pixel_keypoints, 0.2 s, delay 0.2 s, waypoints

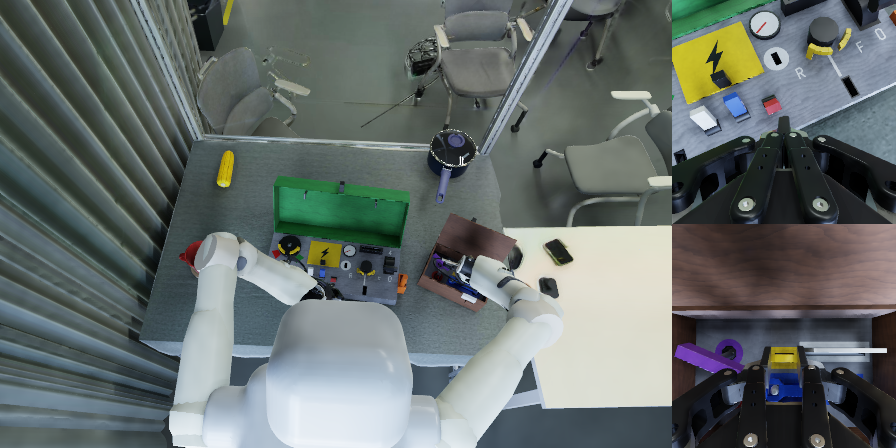R 398 149 1286, 14 11 98, 89 42 -17, 28. L -14 190 1223, 28 0 96, 84 48 -25, 0. Camera 1273, 1 -47 -88

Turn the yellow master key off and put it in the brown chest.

R630571503620568501626572504 L483603500498596500493591500
